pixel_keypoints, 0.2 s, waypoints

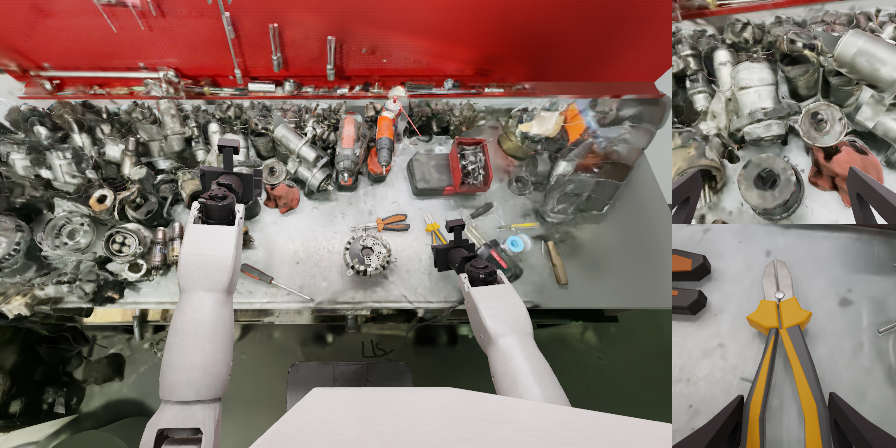R 306 63 954, -12 -29 95, 98 -16 7, 51. L -244 -127 813, -10 -49 87, 99 6 14, 89. Base. Head 0 66. Camera 934, 0 -40 -92

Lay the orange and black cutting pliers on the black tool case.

R613501489592481493611481486 L392452500 B500500499
